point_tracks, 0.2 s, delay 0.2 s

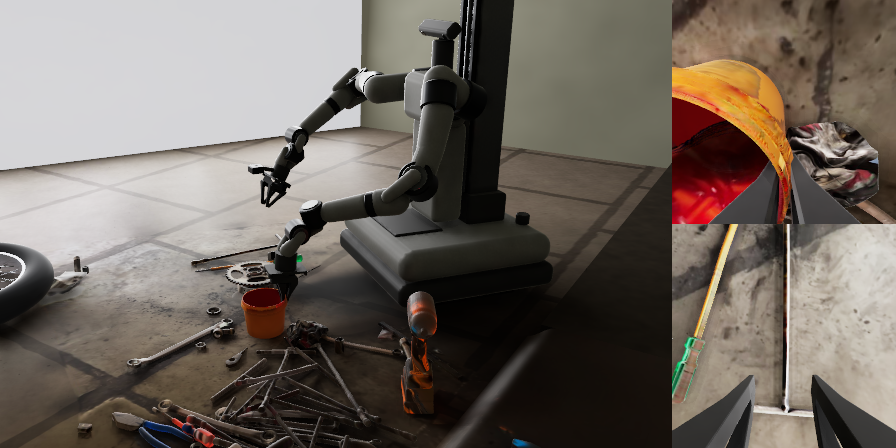R -233 -72 2271, -42 90 8, -51 -31 81, 35. L -137 199 1798, -6 95 32, 94 -6 34, 6. Camera 887, 0 -94 -34
0: (281.2, 169.9, 2.261)
1: (269.9, 204.9, 2.249)
2: (262.9, 200.2, 2.294)
10: (285.9, 257.2, 1.760)
11: (289.1, 298.8, 1.803)
12: (279.6, 299.7, 1.794)

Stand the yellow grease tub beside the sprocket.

0: (281.2, 169.9, 2.261)
1: (270.0, 204.9, 2.249)
2: (262.8, 200.1, 2.294)
10: (285.1, 256.9, 1.760)
11: (293.2, 298.0, 1.808)
12: (273.3, 299.9, 1.789)
